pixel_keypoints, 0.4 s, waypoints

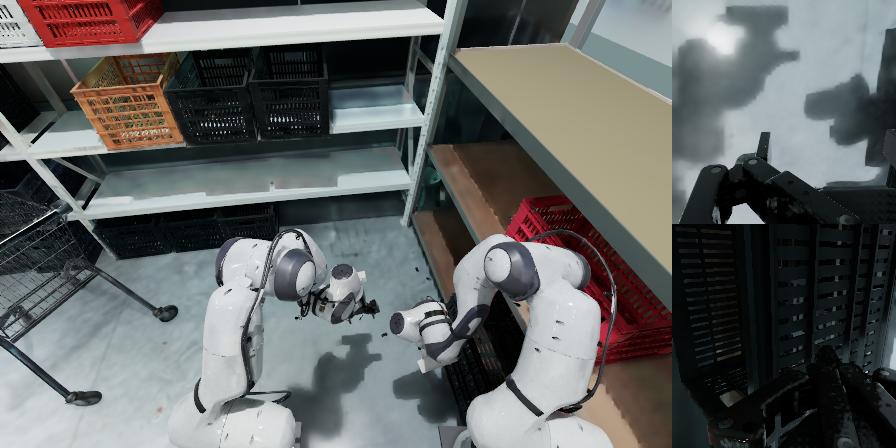R 430 455 1171, 70 43 57, -70 54 46, 0. L 101 367 1212, 24 64 73, 96 -26 -9, 87. Camera 1607, -1 -68 -73

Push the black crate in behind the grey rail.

R584709596609709573606712575 L520620500540636500512647501
